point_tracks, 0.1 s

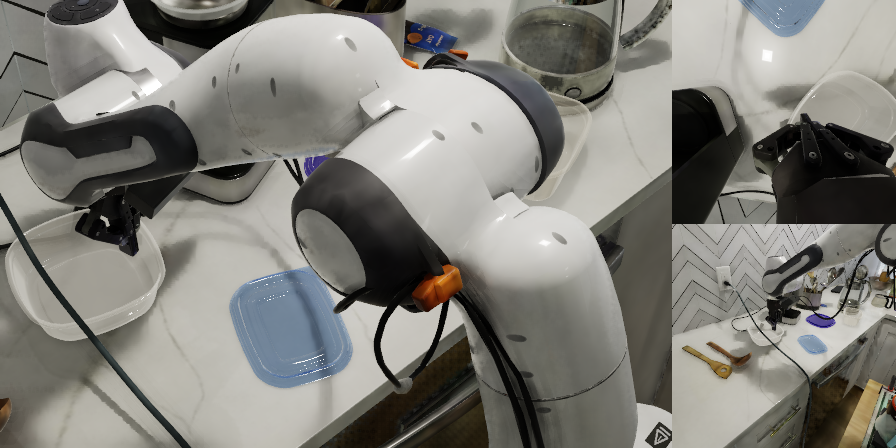R -240 23 1371, 2 68 73, -52 63 -58, 0. Camera 1053, 0 -68 -73
0: (113.5, 169.6, 1.283)
1: (134.9, 238.0, 1.377)
2: (124.0, 249.2, 1.365)

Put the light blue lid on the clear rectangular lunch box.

0: (133.2, 167.2, 1.280)
1: (152.3, 236.4, 1.373)
2: (141.4, 247.4, 1.362)
